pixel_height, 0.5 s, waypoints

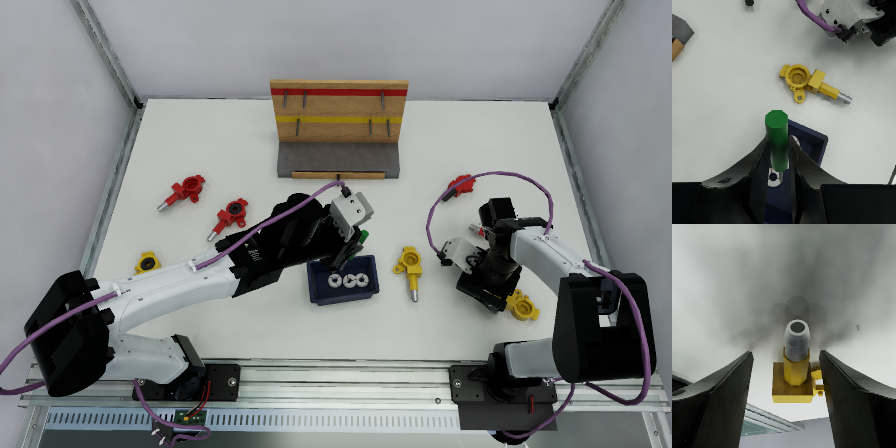R 338 919 346, 0 100 0, 51 0 86, 54. L 38 764 395, 78 45 44, 49 0 -87, 15. Camera 938, 0 87 50, 100 0 0

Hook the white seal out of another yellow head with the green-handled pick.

R501292053500500500501 L354245173499500503485
